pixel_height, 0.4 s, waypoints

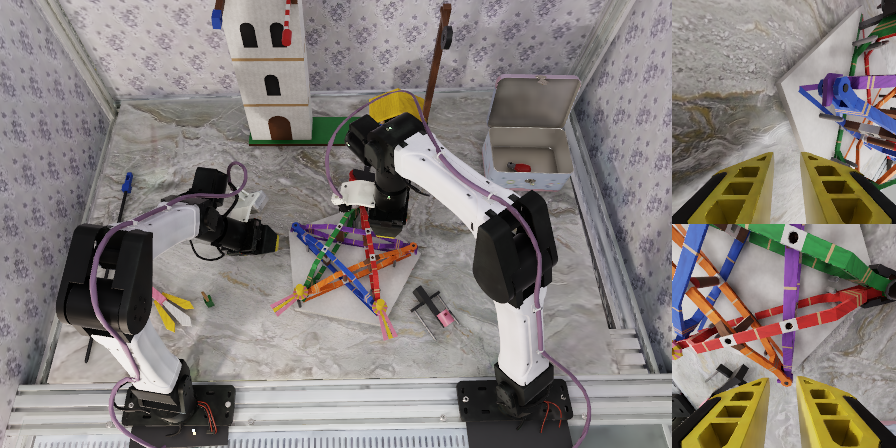R 82 832 459, 0 100 -8, 17 7 98, 18. L -154 913 456, 64 76 11, 76 -60 -23, 17. Camera 953, -2 87 49, 100 2 0

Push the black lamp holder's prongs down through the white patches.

R412253139509538502539 L271247040500500500501
